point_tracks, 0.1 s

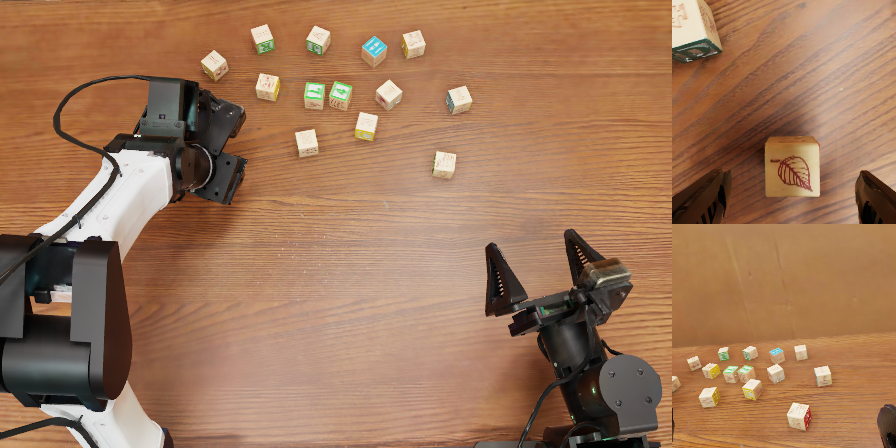R 224 25 729, -26 -91 32, 94 -17 28, 97. L -169 -79 933, 16 -4 99, 92 36 -14, 56. Camera 909, 0 -33 -94
0: (573.5, 349.0, 0.691)
1: (488.1, 256.0, 0.713)
2: (576.3, 237.2, 0.746)
10: (187.9, 166.3, 0.815)
11: (243.7, 179.1, 0.928)
12: (196.7, 161.0, 0.938)

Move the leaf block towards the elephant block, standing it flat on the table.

10: (193.5, 174.4, 0.839)
11: (247.0, 186.6, 0.953)
12: (201.0, 169.6, 0.963)
